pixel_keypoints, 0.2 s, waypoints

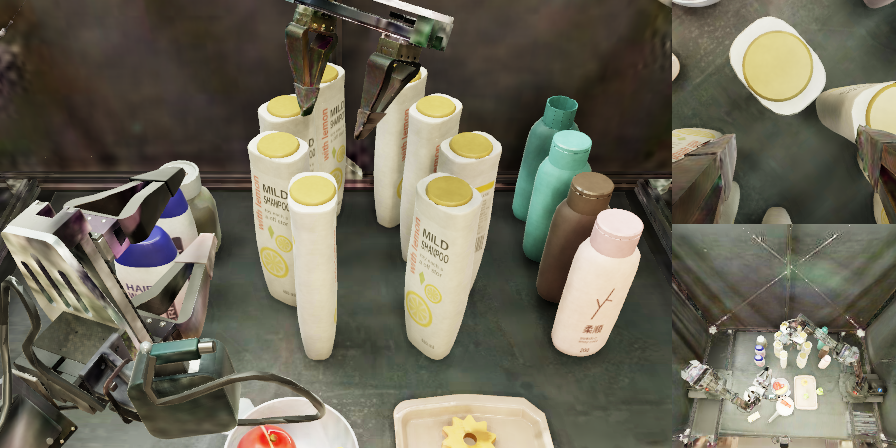R 0 -95 571, -28 91 32, -78 -41 47, 52. L -103 -7 449, 47 -63 62, -20 -76 -61, 52. Camera 577, -1 -75 -66

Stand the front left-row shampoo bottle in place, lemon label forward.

R538137511540359505468324501 L227676500334422500370542500
